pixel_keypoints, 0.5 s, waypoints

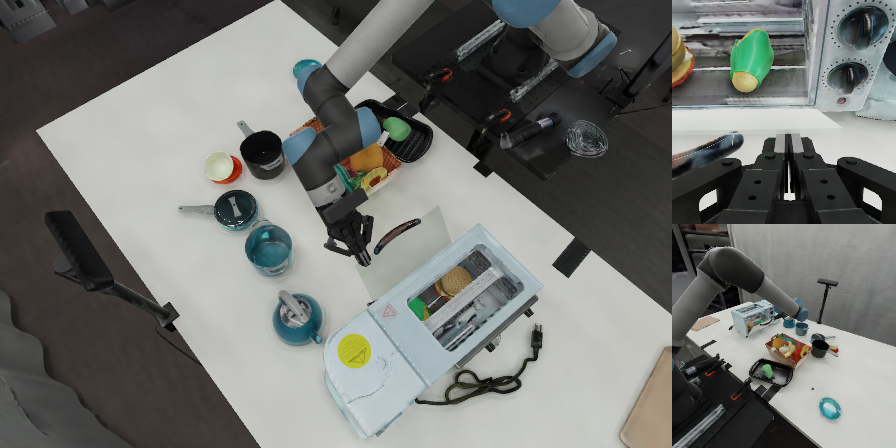R 60 75 948, 46 83 30, -80 54 -27, 1. Camera 1018, 0 -45 -89

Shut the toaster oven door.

R522508448553578433548584435
